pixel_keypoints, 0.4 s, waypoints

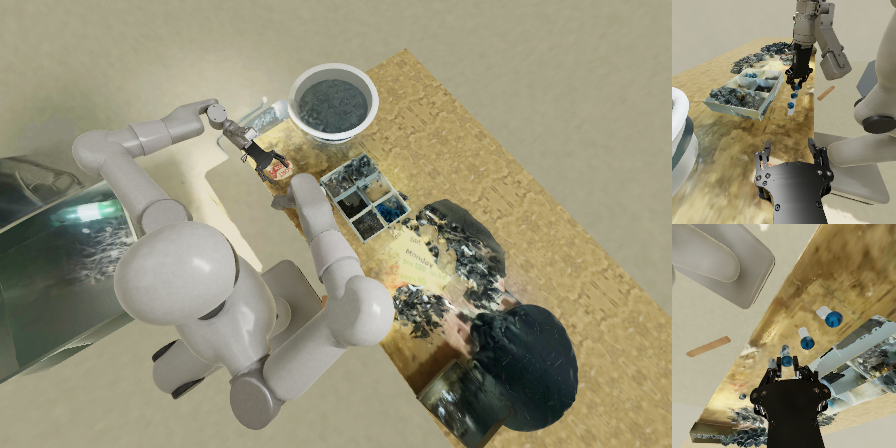R -41 8 1040, 13 32 94, 27 -92 28, 21. L -199 -176 1074, 72 66 22, -61 75 -24, 70. Camera 1046, 0 -29 -96

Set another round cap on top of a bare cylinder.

R481484501486515499490493502 L415386500433439499452407501
